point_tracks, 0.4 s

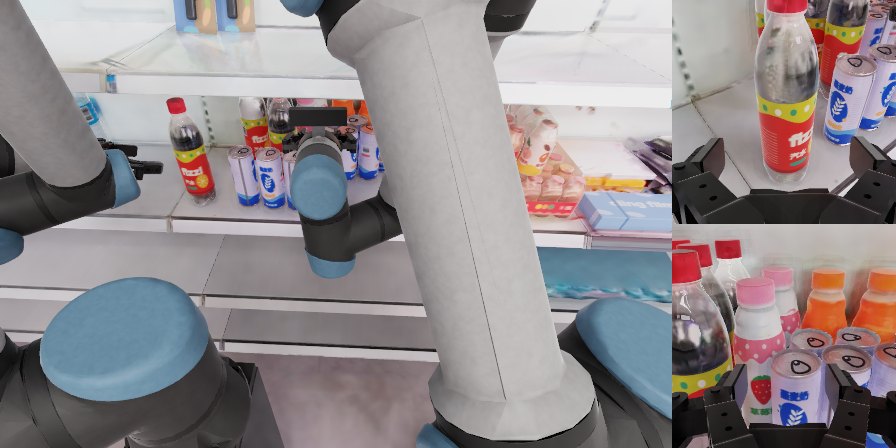R -33 -183 700, -4 -49 87, 100 -1 3, 55. L -356 -121 641, 55 -12 82, 78 43 -46, 85. Camera 501, 1 -73 -69
0: (319.4, 152.1, 0.595)
1: (301.5, 134.4, 0.699)
2: (338.0, 134.2, 0.701)
10: (68.5, 156.4, 0.542)
11: (160.6, 169.2, 0.617)
12: (131.2, 149.7, 0.665)

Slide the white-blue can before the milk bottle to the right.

0: (314.8, 140.2, 0.635)
1: (305.6, 132.5, 0.750)
2: (339.6, 134.5, 0.745)
10: (68.5, 156.3, 0.541)
11: (160.7, 169.2, 0.617)
12: (131.2, 149.7, 0.664)
